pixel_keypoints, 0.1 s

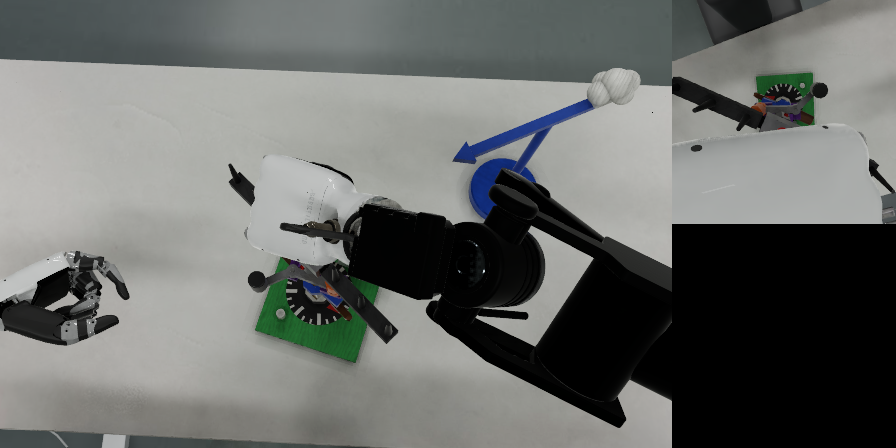R -29 16 660, -1 40 92, -93 -35 14, 13, tips -42 134 182, -43 171 195, -48 131 147, -67 136 137, -87 143 129. L -230 89 738, 98 19 -11, 21 -79 58, 22, tips 18 113 196, 17 171 199, 28 130 154, 49 134 148, 71 139 144. Camera 956, 0 -30 -96

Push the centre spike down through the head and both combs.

R466434499480530499460518497t500500500i500500500 L181592500294595503276654497t500501500i500499500m500500500
